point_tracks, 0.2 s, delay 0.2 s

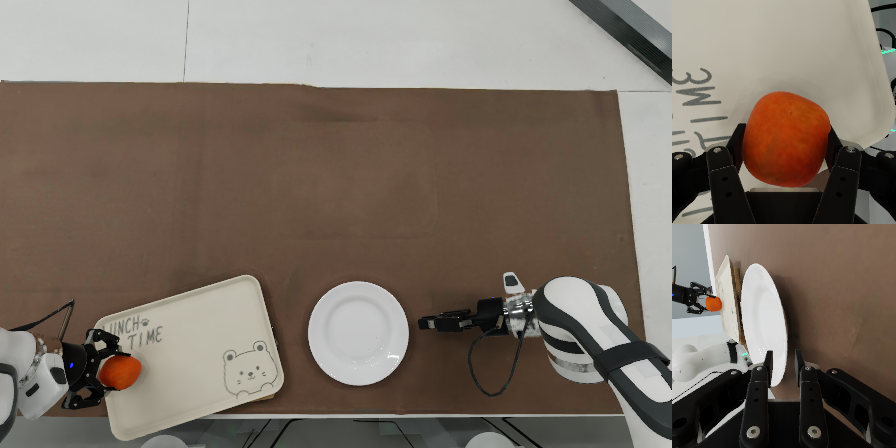R 196 215 793, -87 21 46, 48 7 88, 27. L -451 308 759, 27 43 86, -6 90 -43, 62. Camera 872, 2 -16 -99
0: (484.0, 317.9, 0.738)
1: (423.3, 324.7, 0.773)
2: (428.8, 321.1, 0.813)
10: (68.1, 365.9, 0.655)
11: (113.5, 393.2, 0.741)
12: (126.0, 350.8, 0.777)

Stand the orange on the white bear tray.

0: (483.9, 317.8, 0.738)
1: (423.2, 324.6, 0.773)
2: (428.7, 321.0, 0.813)
10: (68.1, 366.1, 0.655)
11: (116.1, 384.6, 0.747)
12: (123.6, 359.5, 0.769)
